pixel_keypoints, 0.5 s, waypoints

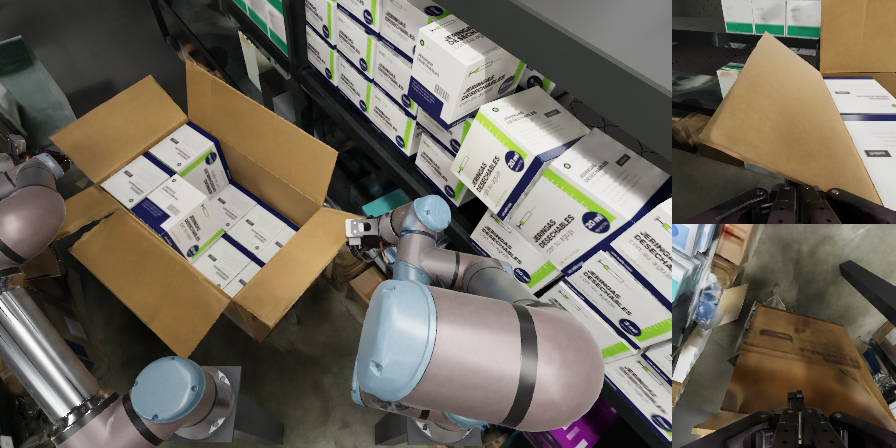R 36 49 1036, -53 23 82, -39 79 -48, 1. L -820 -203 1233, 51 -25 82, 78 53 -32, 0. Camera 990, 0 -52 -85

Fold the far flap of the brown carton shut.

R534493478507507478505512482 L195405476240400479239398477
